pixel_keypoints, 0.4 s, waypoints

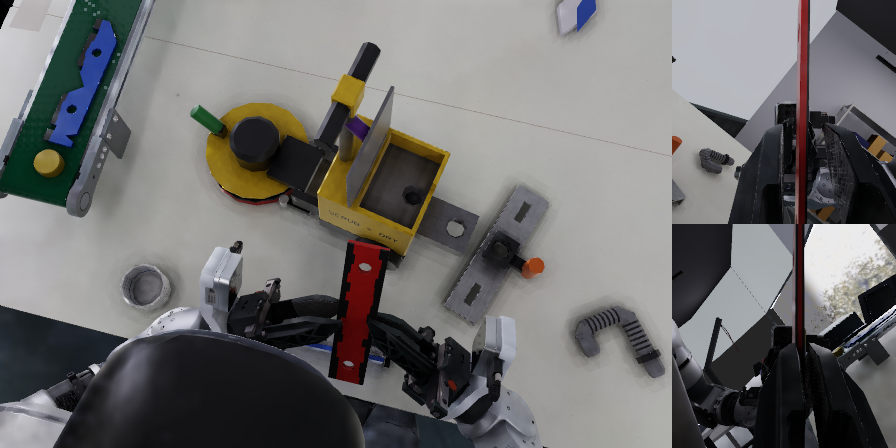R 39 93 575, -73 -63 -25, 21 -56 80, 5. L -5 83 577, 91 -21 -36, -19 55 -81, 21. Camera 761, 0 -28 -96

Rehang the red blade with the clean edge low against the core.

R630760500540662503544640497 L389657500495642514500620484
